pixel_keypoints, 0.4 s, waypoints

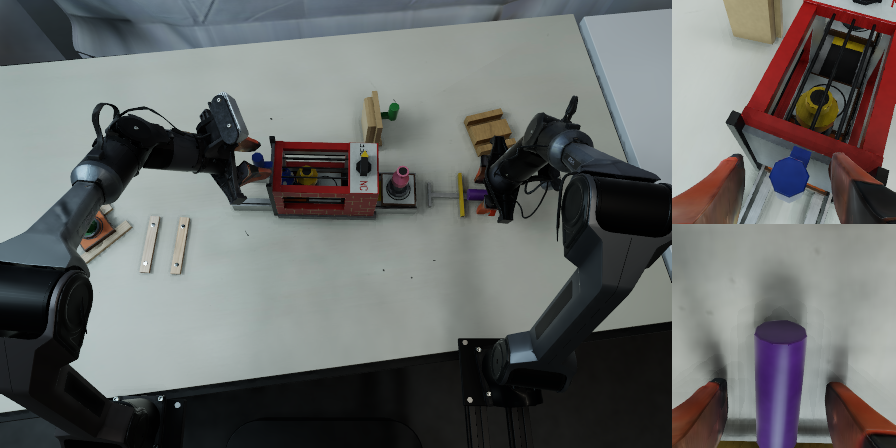R 286 -57 929, -16 33 93, -2 94 -34, 48. L -131 -107 804, 64 -1 76, 37 88 -30, 44. Camera 869, 2 -33 -94

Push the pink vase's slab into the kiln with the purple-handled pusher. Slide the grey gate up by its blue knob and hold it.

R679415500647445493648466507 L360393500424414507420394493
